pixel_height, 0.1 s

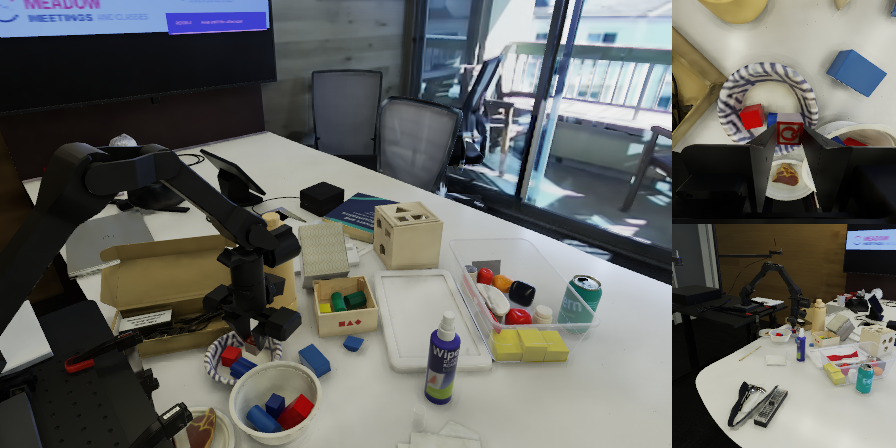R -163 560 594, -3 100 -3, 88 1 -47, 24. Camera 638, 0 46 89, 100 1 0

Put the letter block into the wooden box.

R253341088500500500494
